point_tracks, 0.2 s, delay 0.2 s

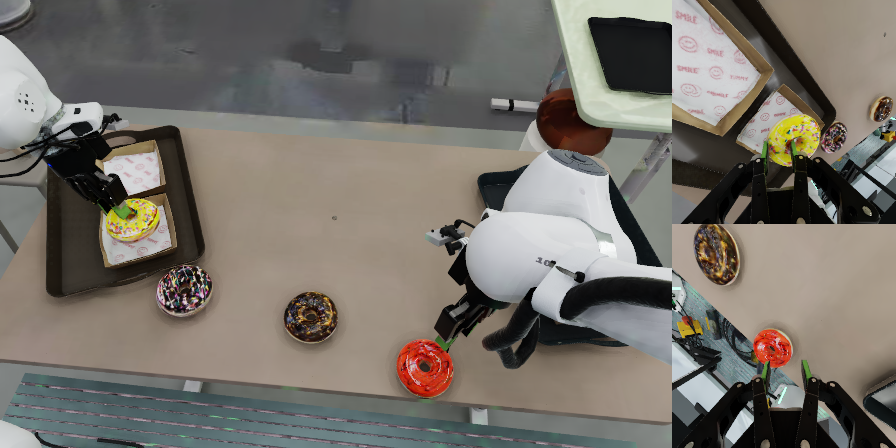R 188 177 780, -27 72 64, 78 -23 58, 53. L -413 -24 929, 29 68 67, 85 13 -50, 33. Camera 804, 0 -60 -80
0: (489.5, 287.4, 0.703)
1: (439.1, 344.0, 0.759)
2: (468.6, 327.1, 0.802)
10: (76.3, 162.5, 0.848)
11: (126.3, 212.8, 0.915)
12: (108.5, 209.4, 0.942)

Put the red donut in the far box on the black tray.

0: (482.5, 295.1, 0.715)
1: (433.4, 350.2, 0.771)
2: (462.5, 333.4, 0.814)
10: (80.9, 168.0, 0.862)
11: (124.7, 215.6, 0.938)
12: (117.9, 214.4, 0.948)
